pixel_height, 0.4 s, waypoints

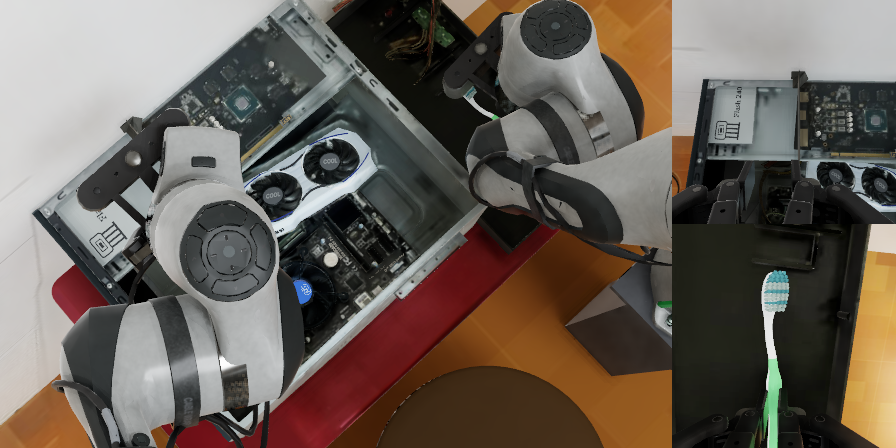R 243 1188 368, 8 100 1, 68 -6 73, 11. L -174 954 211, -28 91 30, 73 0 69, 35. Camera 1250, 0 98 20, 100 0 0

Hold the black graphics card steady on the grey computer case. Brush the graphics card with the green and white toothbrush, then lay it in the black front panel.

R505144032495502504489 L173207294500500500501
